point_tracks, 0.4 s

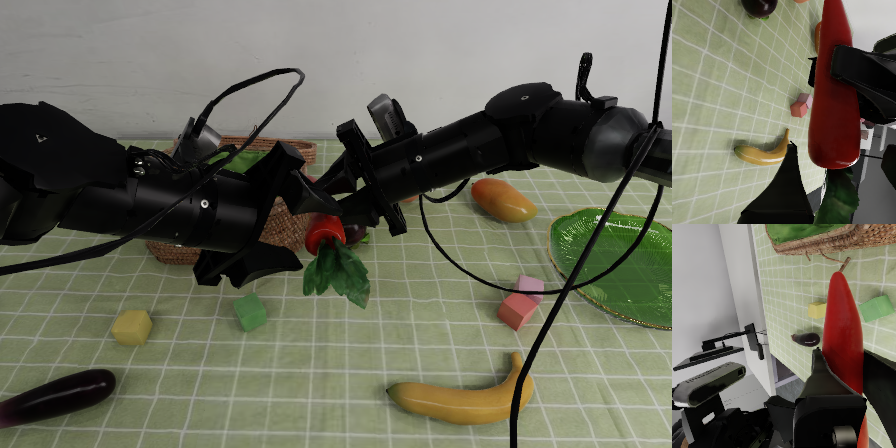R -20 -21 463, -89 32 33, 46 70 55, 26. L -28 7 394, 67 17 72, 58 -72 -38, 65. Camera 506, 1 -74 -68
0: (420.9, 165.3, 0.424)
1: (307.9, 189.7, 0.450)
2: (327.8, 219.6, 0.476)
10: (189.0, 206.6, 0.308)
11: (332.6, 198.5, 0.378)
12: (282.8, 261.8, 0.410)

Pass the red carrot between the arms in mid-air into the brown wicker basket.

0: (420.8, 165.2, 0.424)
1: (313.7, 198.4, 0.458)
2: (322.3, 211.4, 0.469)
10: (208.7, 210.9, 0.321)
11: (342.7, 200.7, 0.392)
12: (294.2, 261.8, 0.425)
